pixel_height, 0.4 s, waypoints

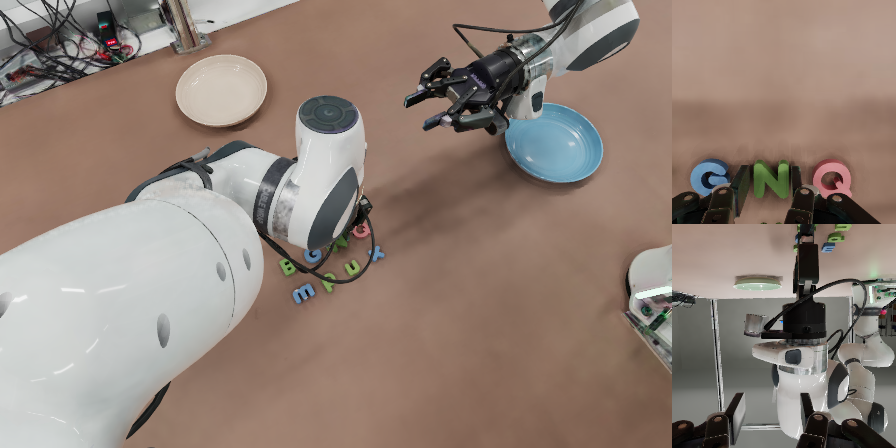R 135 534 443, -87 0 -49, 49 -1 -87, 46. L 5 742 315, 0 100 0, 87 0 49, 34. Camera 759, 0 91 42, 100 -1 0

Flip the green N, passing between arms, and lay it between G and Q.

R421112225500500500501 L336236038499500501509
